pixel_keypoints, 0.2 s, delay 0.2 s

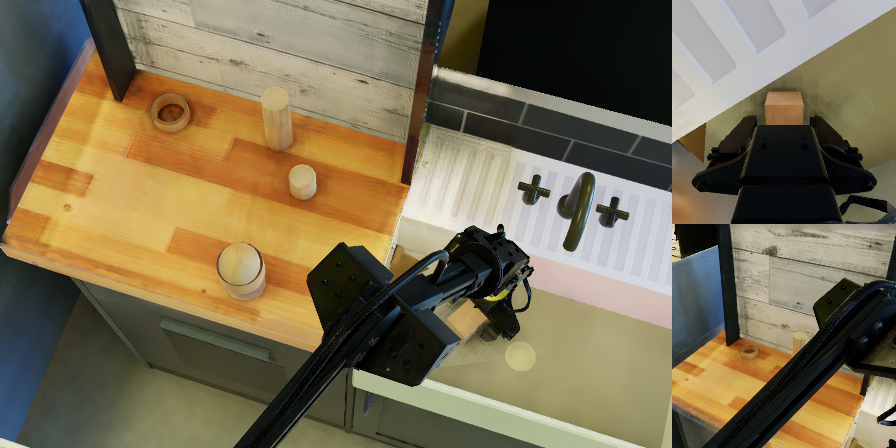R 154 96 1027, -1 38 92, 65 71 -29, 48. Camera 1011, 0 -38 -93

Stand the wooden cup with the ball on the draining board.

R652561466611579471659655469
